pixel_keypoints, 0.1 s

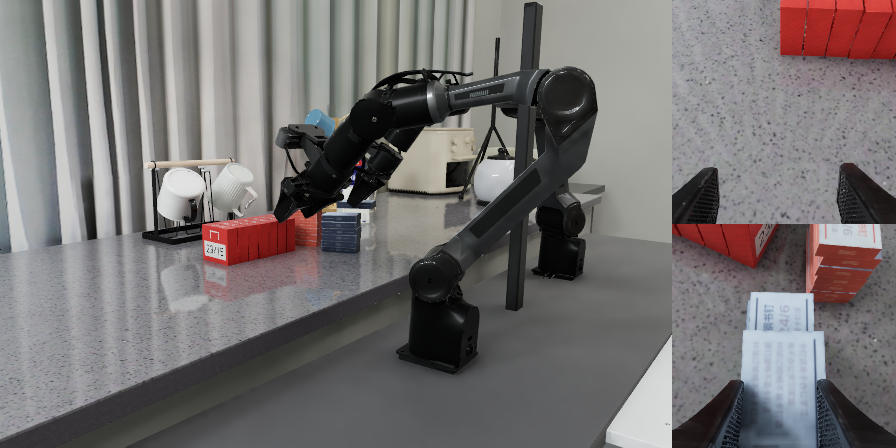R 40 -53 1142, -57 76 31, 28 -18 94, 32. L -68 -22 917, -58 59 56, 61 -13 78, 60. Camera 261, 1 -98 -17

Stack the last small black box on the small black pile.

R551392502514465505520460500 L501409500476476502442484498
